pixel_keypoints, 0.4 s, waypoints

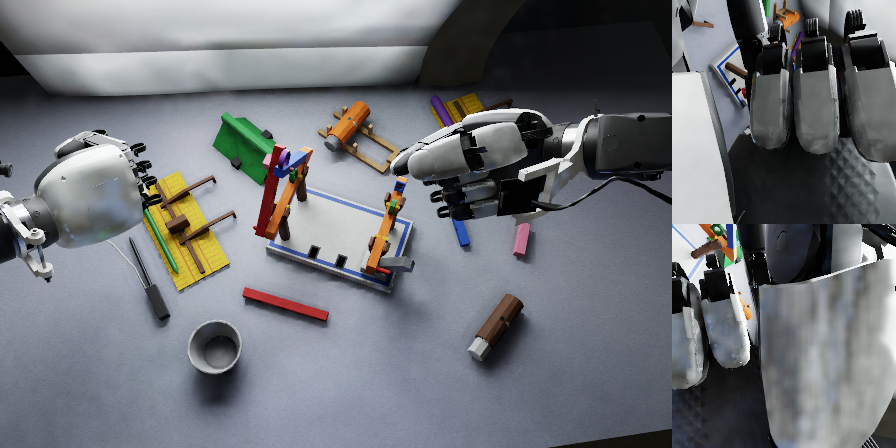R 69 -54 526, -95 -2 -30, 30 3 -95, 25, tips 23 99 80, 27 51 86, 23 74 8, 40 72 -2, 58 70 -13. L -282 -58 655, -17 2 98, 92 -35 17, 24, tips 35 -97 69, 36 -52 76, 15 -76 6, 30 -74 -6, 46 -72 -18. Camera 744, 0 -40 -92

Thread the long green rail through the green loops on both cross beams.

R683423500563416504586410495t500499500i500501500 L267382735310419694277442693t500500500i500500500
